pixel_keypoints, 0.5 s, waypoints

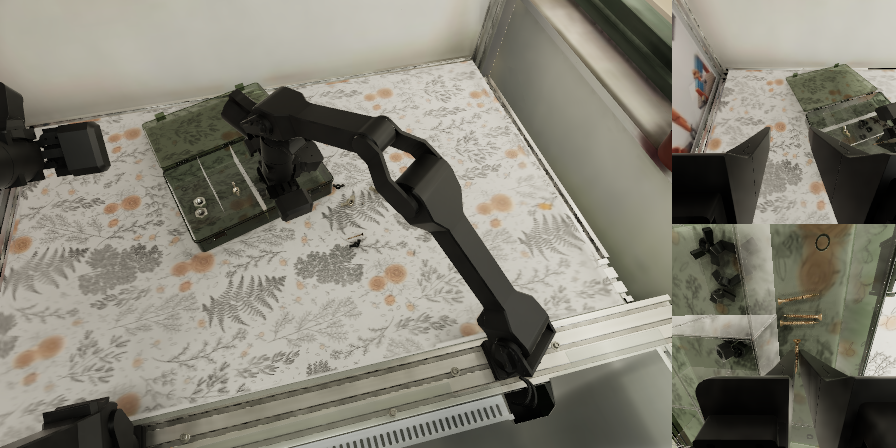R -118 -63 853, -12 43 89, 46 82 -34, 2. L -390 -97 578, -16 -25 95, 98 -17 12, 35. Camera 716, 0 -54 -84

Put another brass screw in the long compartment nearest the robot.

R442407505439445508446467502 L165409500240389501195400500
